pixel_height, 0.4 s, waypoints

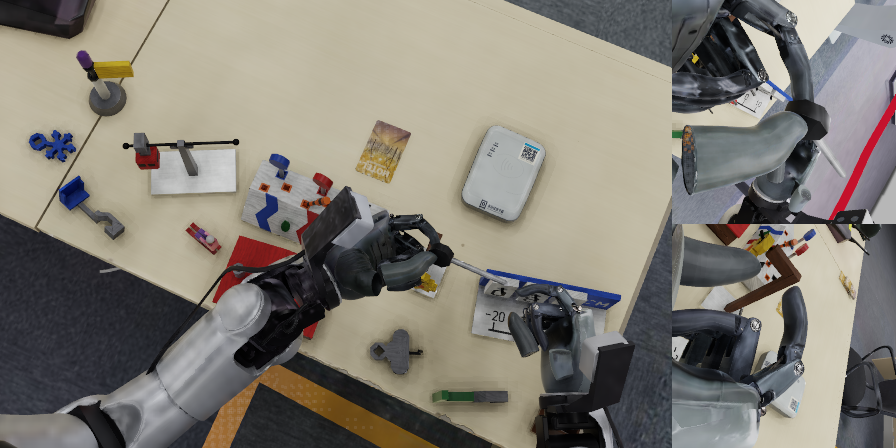R 206 1014 195, -94 -12 32, 34 -26 90, 19, tips -42 151 33, -11 169 84, -19 121 31, -40 123 35, -59 115 34. L 106 943 243, 88 -29 -37, -46 -36 -81, 8, tips 45 -121 80, 40 -140 115, 16 -111 61, -1 -116 67, -23 -112 66. Camera 1228, 0 96 28, 100 0 0

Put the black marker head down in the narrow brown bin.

R510305231504502524503t501500500i500499500 L417266253489491490492t500500500i500500500
